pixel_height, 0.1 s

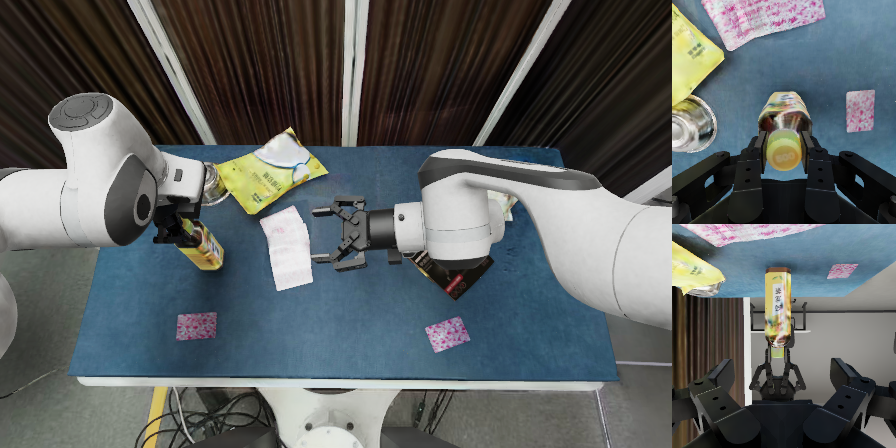R -34 691 277, -97 25 1, -1 0 -100, 84. L -286 682 292, 1 100 -1, -1 -1 -100, 29. Camera 883, 1 92 40, 100 -1 0

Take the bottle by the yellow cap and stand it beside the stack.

R316235192500500500501 L185227195500500500471
